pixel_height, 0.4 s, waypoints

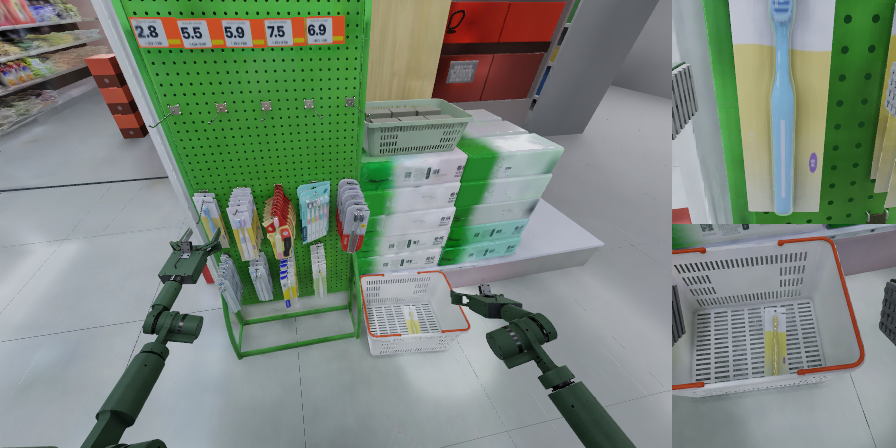R 430 750 551, 2 67 74, 100 0 -3, 85. L -442 594 698, -1 0 100, 100 0 1, 85. Base. Camera 1343, 0 63 77, 100 0 0

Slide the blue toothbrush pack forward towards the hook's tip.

R466294593 L211218746500502500500 B500500500
